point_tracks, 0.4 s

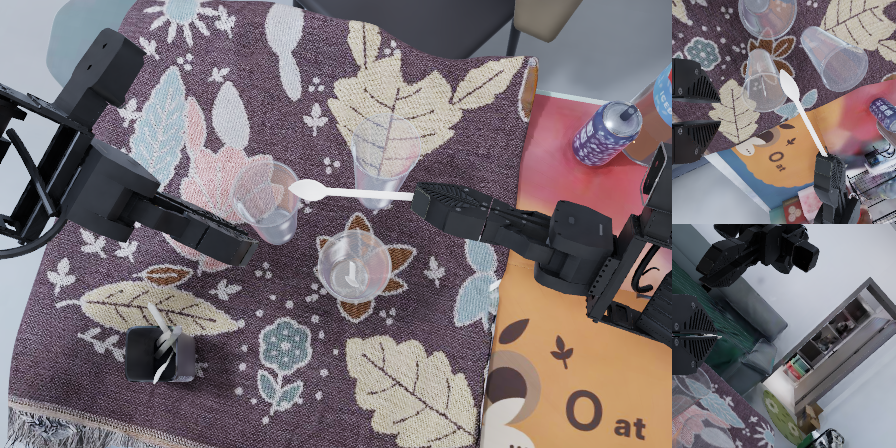R 90 -25 637, -93 -32 20, 34 -45 83, 1. L -95 20 611, 62 34 71, 59 39 -70, 17. Camera 923, 0 -25 -97
0: (545.4, 238.7, 0.613)
1: (423.9, 203.8, 0.628)
2: (428.5, 194.9, 0.646)
10: (130.2, 198.2, 0.525)
11: (245.9, 253.0, 0.597)
12: (227.1, 236.7, 0.624)

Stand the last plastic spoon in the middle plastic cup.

0: (518.3, 219.6, 0.590)
1: (392.7, 197.0, 0.626)
2: (399.9, 186.6, 0.640)
10: (116.7, 244.6, 0.514)
11: (217.7, 296.6, 0.602)
12: (194.5, 276.5, 0.624)
